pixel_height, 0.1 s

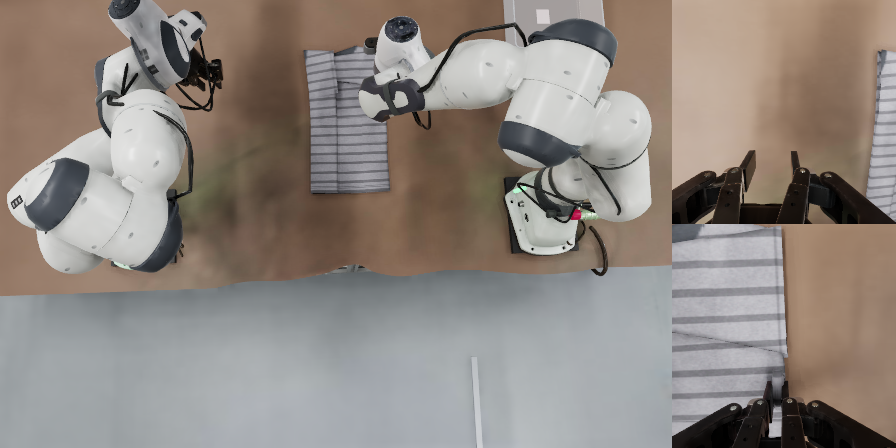R 121 1283 582, -1 100 0, 100 1 6, 12. L -327 1167 575, 21 98 2, 98 -21 5, 40. Camera 1303, -1 98 18, 100 1 0

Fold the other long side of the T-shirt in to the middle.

R384100026500500500488 L210085136500500500499
